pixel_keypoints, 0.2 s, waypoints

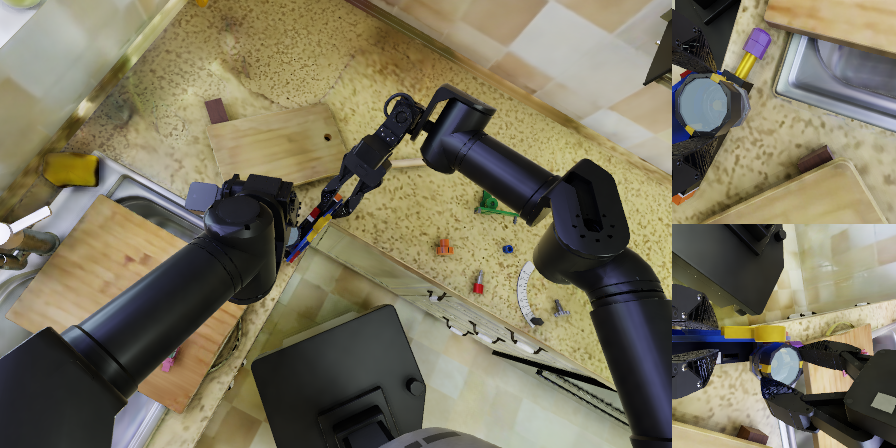R -13 -28 737, -55 66 51, -76 -65 2, 19. L -107 22 720, -2 22 97, 17 -96 22, 59. Camera 799, 14 -19 -97

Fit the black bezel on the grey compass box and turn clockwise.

R526422503499490503487475503 L442496499452502493448529506
